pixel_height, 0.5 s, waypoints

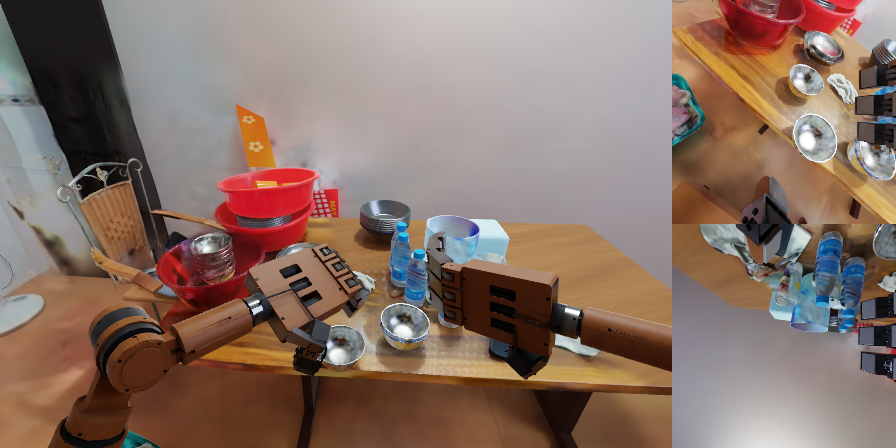R 318 401 491, 78 19 60, 39 60 -70, 114, tips -129 -30 147, -227 -163 110, -204 -195 108, -177 -221 95. L -60 463 436, -38 92 8, 0 -8 100, 115, tips -132 40 142, -207 171 112, -182 201 111, -154 226 99. Base. Camera 642, -1 45 89, 100 2 0

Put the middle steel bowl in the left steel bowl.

R506291240t500500500i501500501m500500500r501500500 L309340179500500500499t500500500i500500500m501499501r501499501 B524497504
